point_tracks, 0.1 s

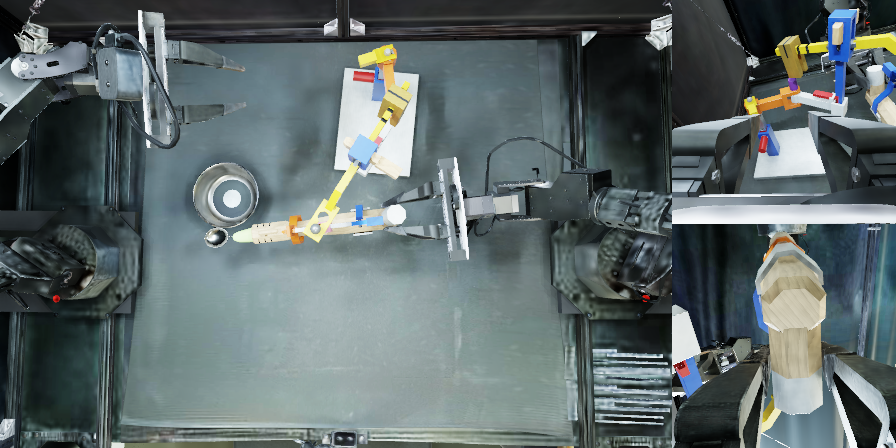R 81 -11 693, -98 12 14, 11 99 -9, 28. L -124 -170 572, 96 -3 27, -2 98 18, 36. Camera 855, -2 -8 -100
0: (471.9, 206.6, 0.676)
1: (388.2, 200.8, 0.695)
2: (391.9, 232.3, 0.691)
10: (131.1, 81.6, 0.539)
11: (236.3, 110.0, 0.577)
12: (235.4, 63.3, 0.567)

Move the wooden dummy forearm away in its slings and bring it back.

0: (477.2, 205.2, 0.687)
1: (396.0, 212.9, 0.700)
2: (398.4, 225.8, 0.698)
10: (131.1, 81.6, 0.539)
11: (236.3, 110.4, 0.577)
12: (235.4, 62.8, 0.567)
